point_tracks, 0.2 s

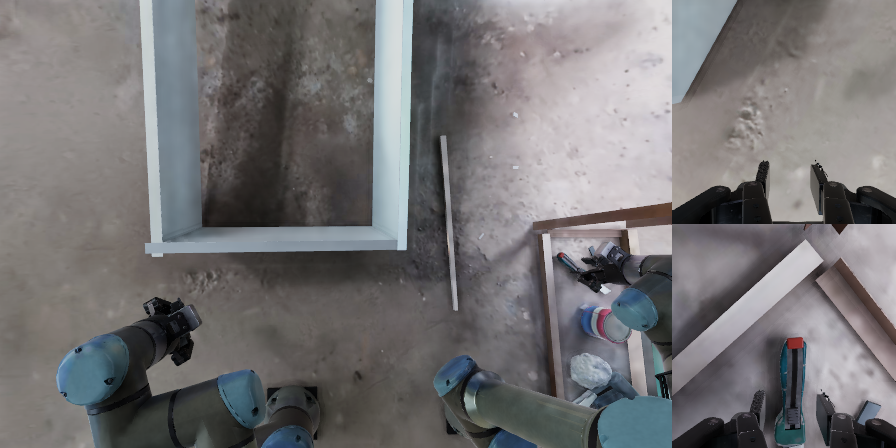R 703 125 986, -6 8 99, 64 -76 10, 45. L -329 212 740, -6 8 99, 51 86 -4, 37. Camera 993, 6 -8 -100
0: (618.6, 270.0, 0.866)
1: (575.4, 276.7, 0.982)
2: (588.4, 259.0, 0.989)
10: (157.8, 336.2, 0.621)
11: (189.4, 334.2, 0.739)
12: (176.6, 311.3, 0.741)

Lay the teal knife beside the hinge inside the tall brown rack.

0: (639.1, 271.2, 0.812)
1: (590.9, 278.1, 0.929)
2: (604.6, 259.2, 0.935)
